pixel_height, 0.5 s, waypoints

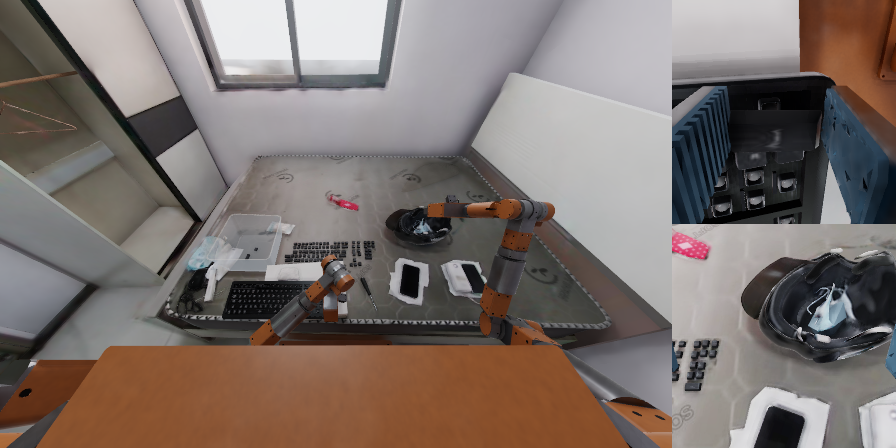R 394 489 527, 0 69 72, 100 2 -1, 88. L -16 732 260, 1 100 -5, 1 -5 -100, 36. Base. Camera 877, 0 73 69, 100 0 0

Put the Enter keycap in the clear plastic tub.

R439211387500500500500 L332304184500500500464 B500500500
